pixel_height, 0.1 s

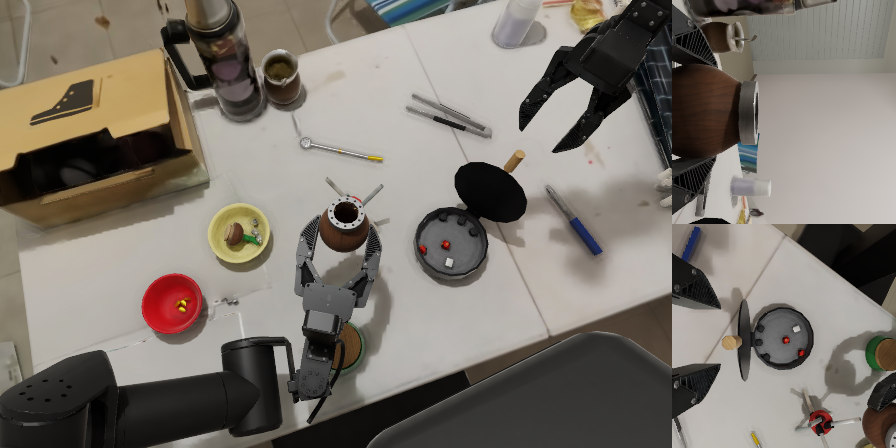R 296 587 334, -22 94 -26, -76 1 65, 51. L 15 681 228, 19 -1 98, 98 0 -19, 80. Camera 862, 0 95 31, 100 0 0

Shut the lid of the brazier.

R527146248497500504483 L345222181500500500459
